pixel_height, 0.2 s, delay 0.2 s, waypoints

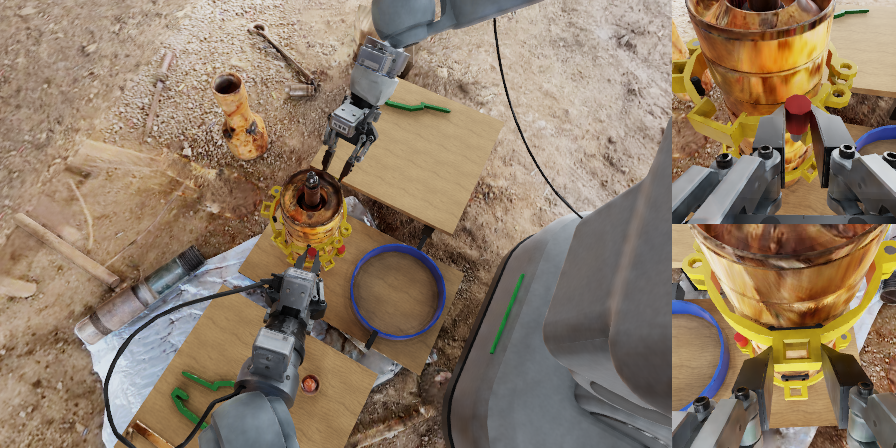R -9 624 341, -38 73 -57, -87 -7 48, 30. L -40 607 188, 19 46 87, 97 7 -24, 15. Camera 917, 0 93 37, 100 0 0

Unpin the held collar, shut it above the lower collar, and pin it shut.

R330181295499499501470 L325246310500504500485
